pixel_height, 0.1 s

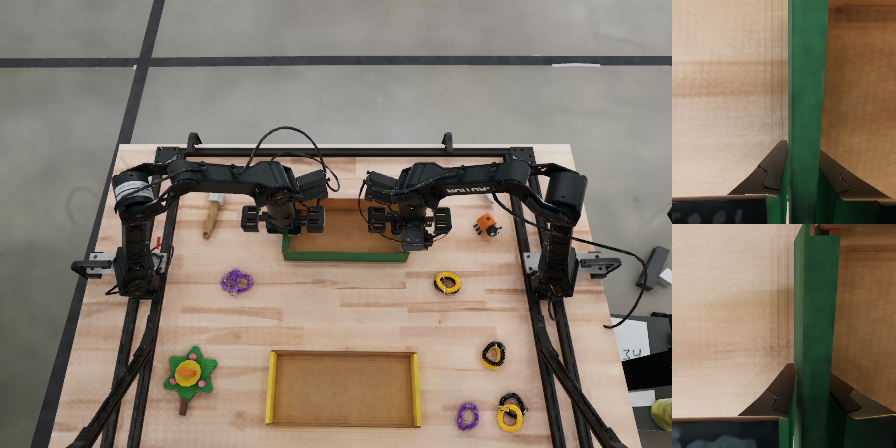R 153 1012 433, 0 100 1, -100 0 2, 8. L -132 1011 432, 0 100 -1, 100 0 -2, 8. Camera 1047, -1 91 41, 100 1 0

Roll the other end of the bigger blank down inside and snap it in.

R403235029500500500492 L286235029501500500492
